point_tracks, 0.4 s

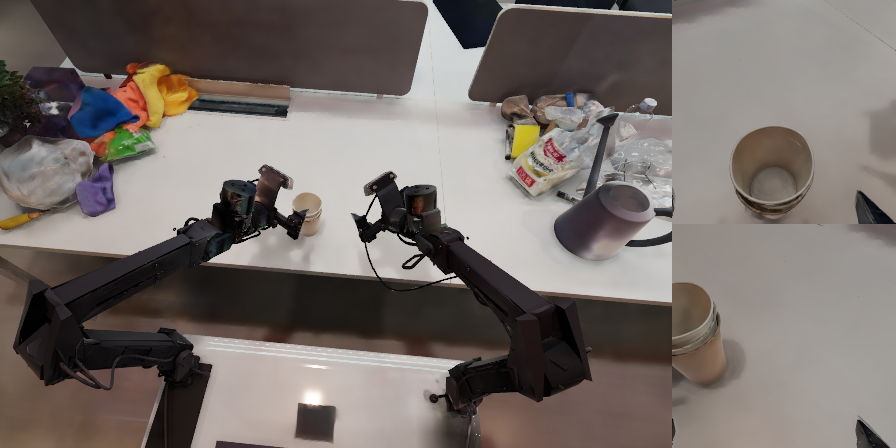R 79 -39 859, -54 -30 79, 78 -52 34, 87. L -107 -49 829, 51 -32 80, 80 52 -31, 87. Camera 871, 2 -53 -85
0: (404.4, 222.5, 0.765)
1: (352.0, 219.3, 0.841)
2: (386.0, 196.4, 0.877)
10: (252.4, 218.8, 0.734)
11: (307.4, 214.6, 0.813)
12: (271.7, 191.0, 0.846)

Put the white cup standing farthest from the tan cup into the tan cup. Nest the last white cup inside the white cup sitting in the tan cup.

0: (404.3, 222.6, 0.765)
1: (351.8, 219.4, 0.841)
2: (386.1, 196.3, 0.877)
10: (247.9, 219.4, 0.722)
11: (303.6, 215.5, 0.803)
12: (267.4, 191.6, 0.835)
